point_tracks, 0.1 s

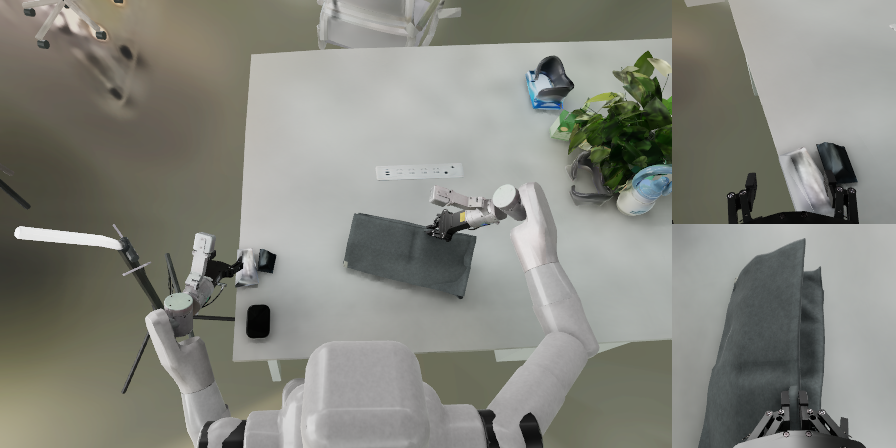R 267 17 1203, -60 26 76, 18 -88 44, 9. L -304 95 1188, 19 -43 88, 97 22 -10, 70. Camera 1225, 0 -45 -89
0: (467.0, 218.5, 1.112)
1: (430.9, 234.6, 1.197)
2: (431.8, 225.4, 1.209)
10: (206.4, 282.3, 1.082)
11: (241.5, 262.0, 1.184)
12: (210.7, 254.7, 1.193)

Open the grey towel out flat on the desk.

0: (457.2, 213.9, 1.090)
1: (421.4, 231.5, 1.173)
2: (421.0, 224.8, 1.181)
